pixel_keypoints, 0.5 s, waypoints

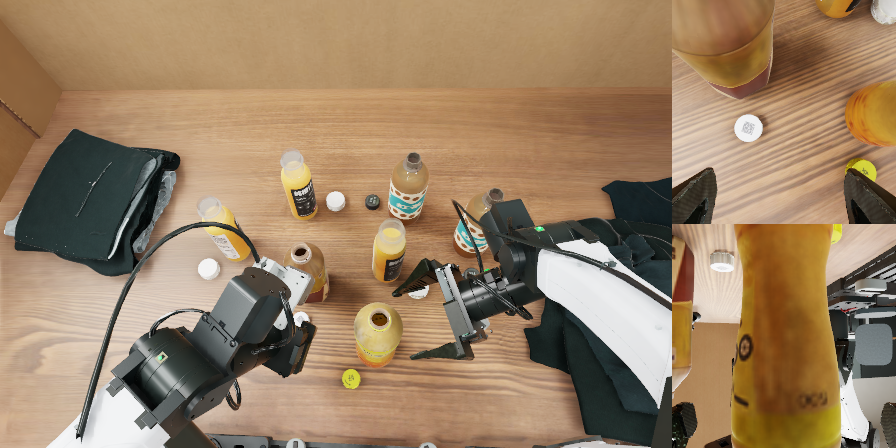R 105 140 596, -83 42 37, 23 86 -46, 92. L -63 147 616, 35 2 94, 88 33 -34, 62. Camera 752, -6 -44 -89

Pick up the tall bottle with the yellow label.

R616617536531606533552717536 L413679500481666500434632500
